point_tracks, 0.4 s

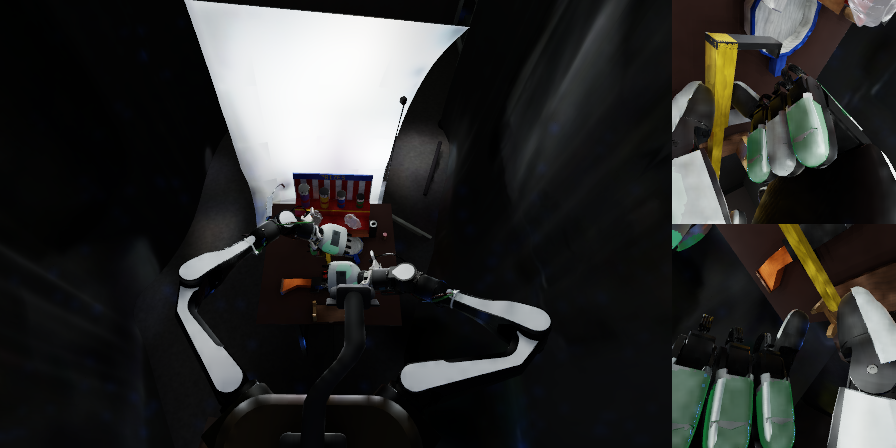R 18 182 1061, -15 71 69, 99 13 8, 28, tips 46 98 68, 47 46 72, 21 76 6, 35 74 -11, 48 72 -25. L -28 100 1190, -8 73 67, 100 3 9, 14, tips 31 -90 71, 31 -49 73, 20 -73 13, 36 -71 1, 49 -73 -16. Camera 1123, 1 -54 -84
0: (348.9, 258.8, 0.978)
1: (334.1, 283.2, 1.059)
2: (349.8, 285.1, 1.063)
3: (0.046, 0.098, 0.068)
4: (0.047, 0.046, 0.072)
5: (0.021, 0.076, 0.006)
6: (0.035, 0.074, -0.011)
7: (0.048, 0.072, -0.025)
10: (330.3, 227.7, 1.109)
11: (332.6, 253.6, 1.191)
12: (322.7, 253.3, 1.188)
13: (0.031, -0.090, 0.071)
14: (0.031, -0.049, 0.073)
15: (0.020, -0.073, 0.013)
16: (0.036, -0.071, 0.001)
17: (0.049, -0.073, -0.016)

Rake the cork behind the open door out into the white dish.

0: (342.0, 263.9, 0.980)
1: (329.8, 289.7, 1.058)
2: (345.0, 289.8, 1.064)
10: (330.3, 227.7, 1.109)
11: (330.7, 253.5, 1.190)
12: (324.8, 253.3, 1.189)
